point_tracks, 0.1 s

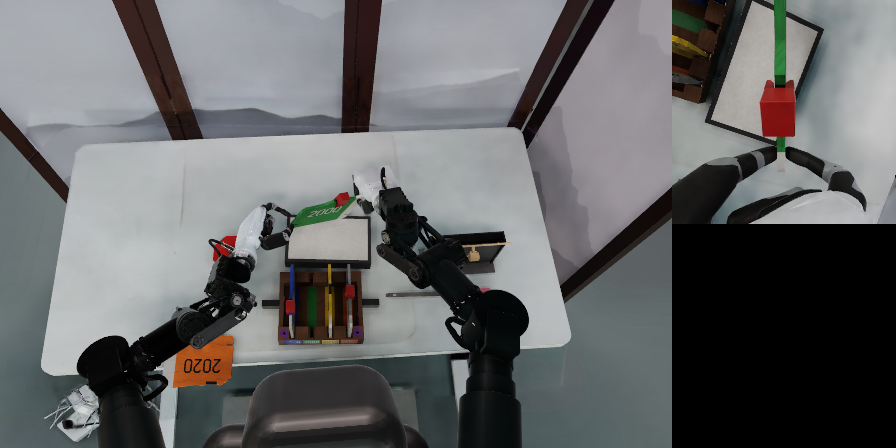R 49 -58 1253, -27 39 88, -34 -90 29, 5, tips -28 137 180, -33 160 188, -34 130 137, -57 132 135, -75 133 133. L -99 -8 1220, 86 -18 48, -34 -90 27, 19, tips 47 131 181, 53 166 189, 48 129 136, 70 131 131, 89 132 128. Camera 1275, 2 -43 -90
0: (376.0, 172.8, 1.147)
1: (360.0, 202.9, 1.250)
2: (356.1, 193.1, 1.257)
3: (-0.028, 0.137, 0.180)
4: (-0.033, 0.160, 0.188)
5: (-0.034, 0.130, 0.137)
6: (-0.057, 0.132, 0.135)
7: (-0.075, 0.133, 0.133)
10: (237.6, 230.7, 1.163)
11: (287.2, 212.2, 1.226)
12: (292.9, 228.3, 1.215)
13: (0.047, 0.131, 0.181)
14: (0.053, 0.166, 0.189)
15: (0.048, 0.129, 0.136)
16: (0.070, 0.131, 0.131)
17: (0.089, 0.132, 0.128)

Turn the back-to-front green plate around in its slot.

0: (376.0, 172.8, 1.147)
1: (359.6, 202.0, 1.250)
2: (356.4, 194.0, 1.256)
10: (243.8, 229.5, 1.169)
11: (291.8, 208.2, 1.233)
12: (299.5, 229.7, 1.219)
13: (0.048, 0.129, 0.182)
14: (0.054, 0.170, 0.190)
